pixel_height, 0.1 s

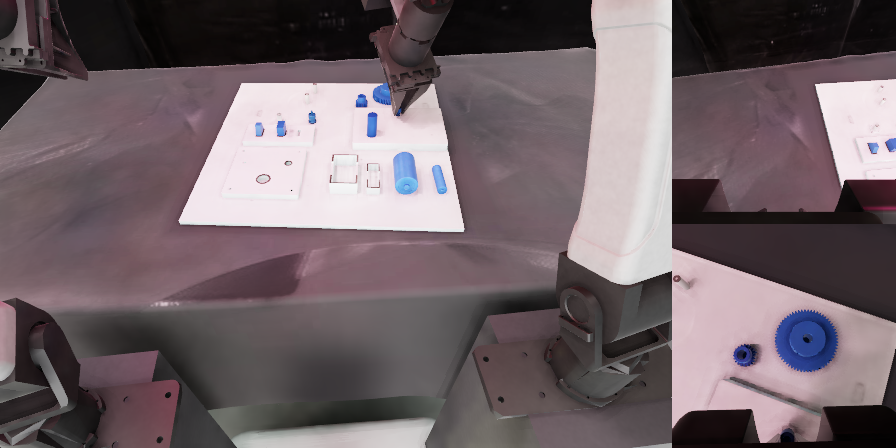R 95 357 592, -15 87 48, 95 0 30, 10. L -333 219 463, 13 59 80, 99 -1 -15, 26. Camera 393, -2 73 68, 100 3 0

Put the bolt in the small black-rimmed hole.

R400098056499500500490 L069073175500500500501
